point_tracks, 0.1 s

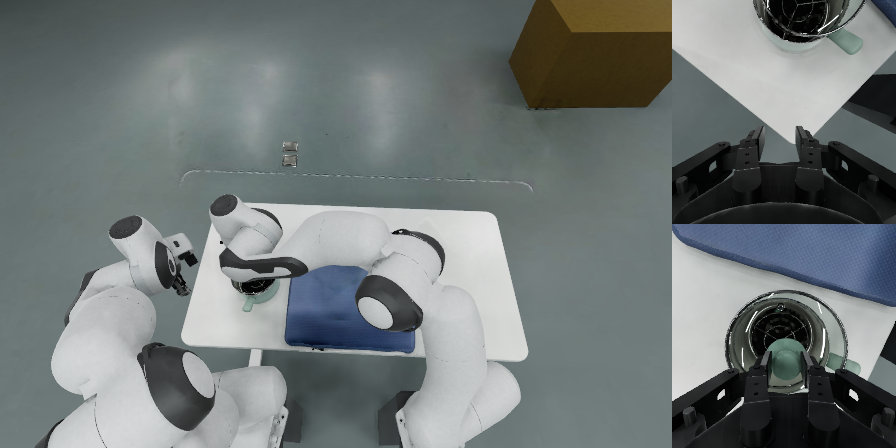R -265 131 1118, 1 54 84, 23 82 -53, 29. L -450 182 1036, 1 54 84, 62 66 -43, 34. Camera 1181, 0 -54 -84
0: (243.8, 247.0, 1.017)
1: (251.7, 258.6, 1.131)
2: (253.4, 272.2, 1.105)
10: (165.8, 268.1, 0.935)
11: (186.8, 292.5, 1.024)
12: (178.9, 279.1, 1.047)

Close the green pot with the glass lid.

0: (240.9, 245.4, 1.020)
1: (249.8, 260.7, 1.127)
2: (250.4, 266.2, 1.116)
